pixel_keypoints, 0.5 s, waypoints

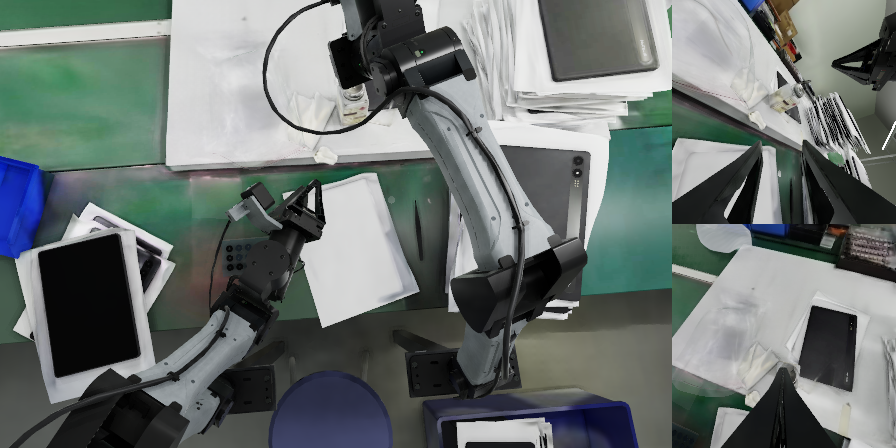R 23 -272 600, -27 -45 85, 92 -39 8, 0. L -49 -58 666, 31 -86 41, 58 -18 -80, 42. Camera 766, 0 -20 -98

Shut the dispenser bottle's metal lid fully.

R526249575500253571511248571 L447542500480444503464456497
